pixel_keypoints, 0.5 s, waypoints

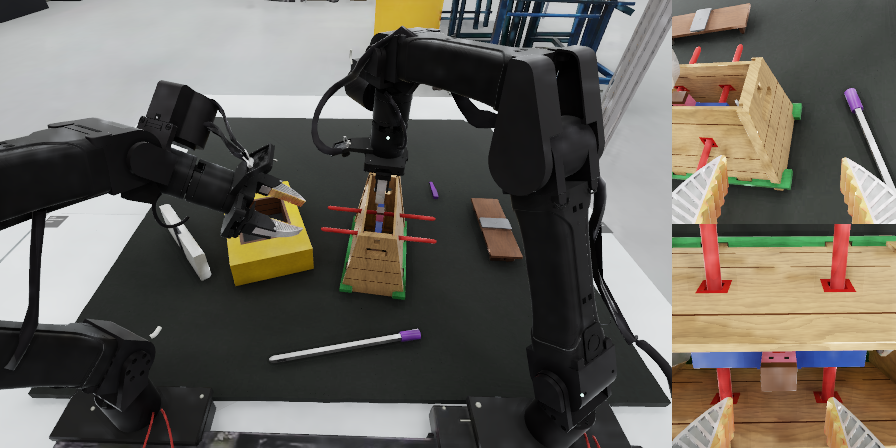R 84 -60 674, -2 75 66, 16 -65 74, 35. L -60 -13 517, 86 30 41, 0 81 -59, 46. Camera 563, 0 -76 -65

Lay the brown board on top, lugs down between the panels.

R590352428572474405579422467 L374443500457517497460458502
